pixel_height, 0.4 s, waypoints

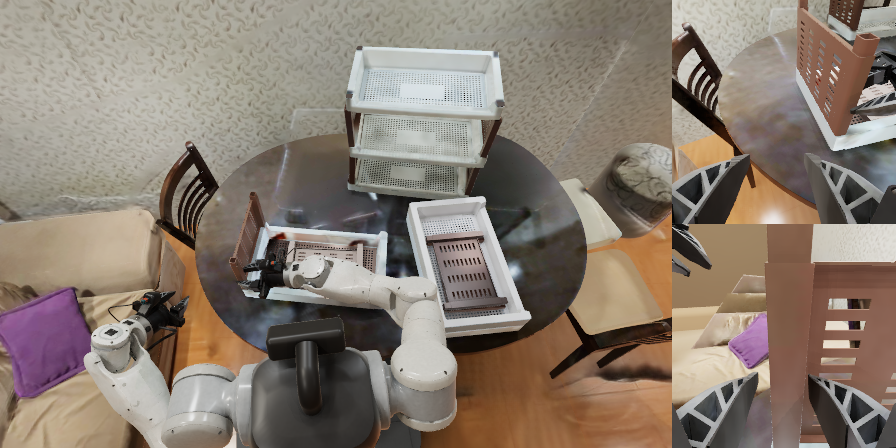R -314 1111 564, -96 26 11, 11 0 99, 37. L -470 1041 465, 26 58 78, 94 5 -35, 41. Camera 1256, -2 82 57, 100 2 0

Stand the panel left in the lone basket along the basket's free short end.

R248276152500500499501 L206276263508533538498
